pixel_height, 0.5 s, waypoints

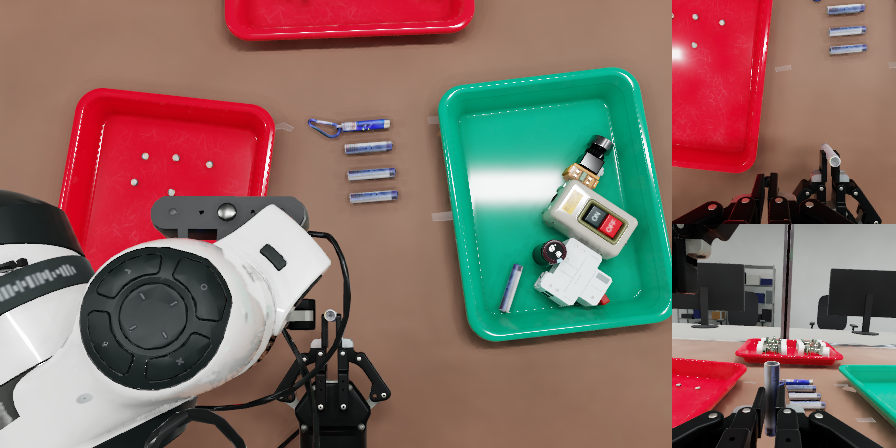R -20 764 -10, -1 3 100, 100 -3 2, 13. L -94 667 2, -1 100 2, 100 1 0, 8. Camera 865, -2 99 14, 100 2 0

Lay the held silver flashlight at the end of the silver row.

R320317108503501503488 L289311159498500499492
